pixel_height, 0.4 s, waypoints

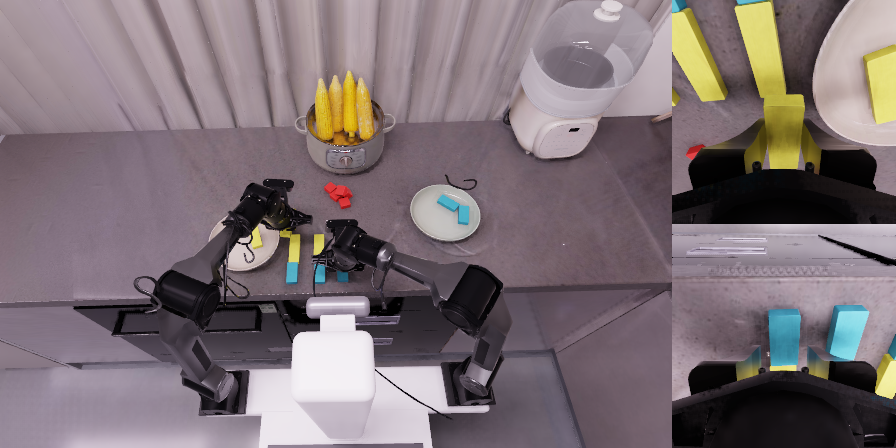R -6 874 453, -8 96 27, -100 -7 -4, 42. L -157 836 557, 8 94 33, -99 4 12, 28. Camera 913, -2 83 56, 100 3 0

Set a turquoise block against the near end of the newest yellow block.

R370234083503508499500 L286224079501500501472
